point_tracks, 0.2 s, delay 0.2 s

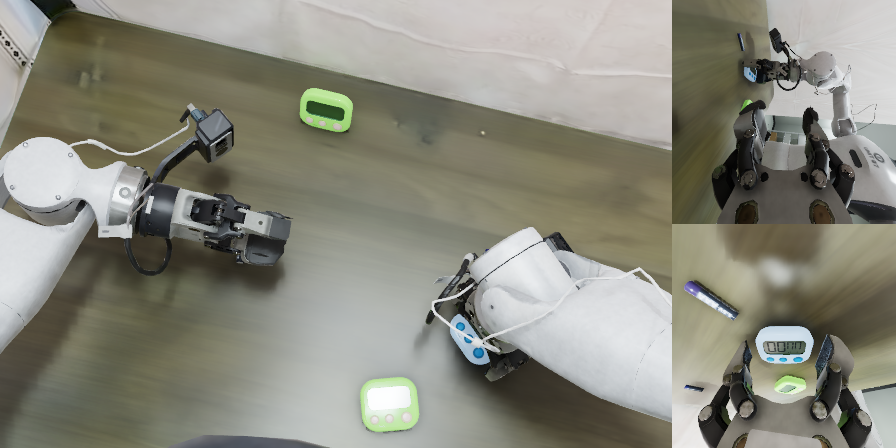R 181 135 1037, -1 28 96, 54 81 -24, 93. L -62 11 904, 97 21 8, 14 -25 -96, 49. Camera 1044, 0 -28 -96
0: (501.2, 315.6, 0.922)
1: (456.0, 295.3, 1.050)
2: (509.2, 371.5, 1.024)
10: (168.6, 211.6, 0.894)
11: (281.0, 226.7, 0.871)
12: (276.5, 242.0, 0.936)

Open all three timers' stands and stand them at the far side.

0: (503.0, 313.9, 0.922)
1: (467.5, 307.1, 1.046)
2: (501.6, 355.8, 1.029)
10: (168.5, 211.6, 0.894)
11: (280.9, 226.9, 0.871)
12: (276.5, 241.9, 0.936)
